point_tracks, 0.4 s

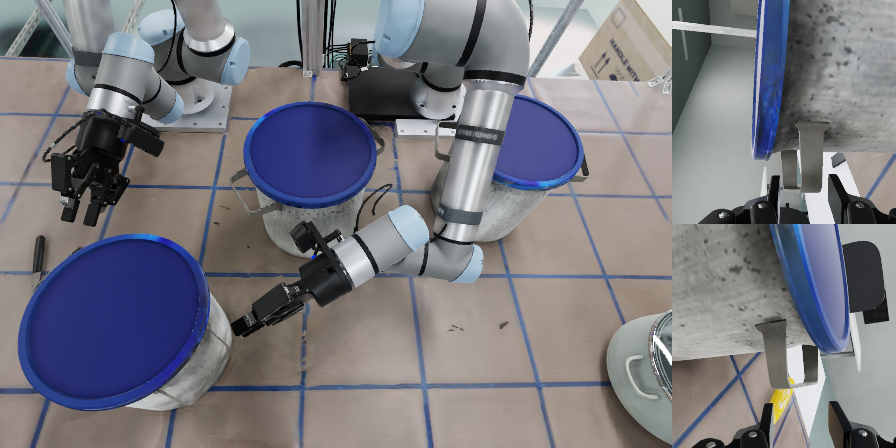R -429 -11 616, -20 97 -13, -19 -17 -97, 41. L -140 157 559, -86 49 -15, 4 35 94, 37. Camera 795, 6 -49 -87
0: (100.5, 150.1, 0.632)
1: (95.4, 220.8, 0.645)
2: (64.0, 214.1, 0.587)
10: (312.0, 286.4, 0.576)
11: (248.8, 328.8, 0.585)
12: (238.4, 325.7, 0.532)

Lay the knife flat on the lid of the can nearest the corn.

0: (96.4, 146.6, 0.628)
1: (92.2, 217.7, 0.643)
2: (60.4, 211.2, 0.585)
10: (313.8, 284.3, 0.574)
11: (250.2, 327.1, 0.583)
12: (240.1, 323.7, 0.530)
